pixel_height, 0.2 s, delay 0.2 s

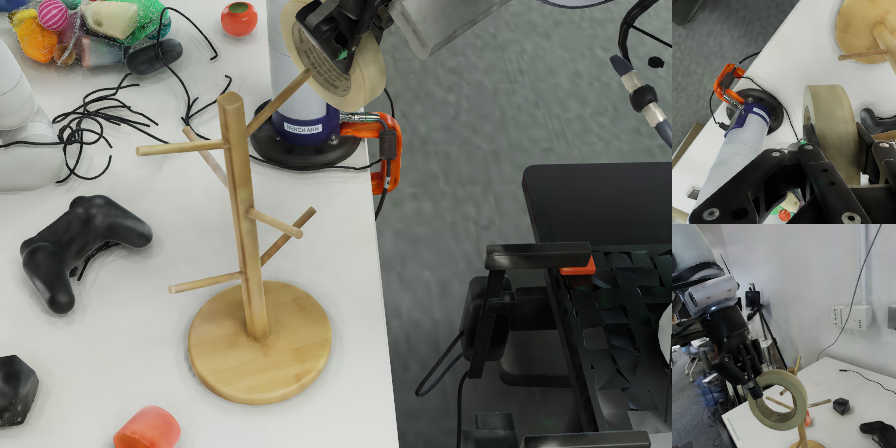R 17 435 614, -14 93 33, -75 11 -66, 28. Camera 806, 0 73 68, 100 0 0

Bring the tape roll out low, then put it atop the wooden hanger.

R303098349494499498472
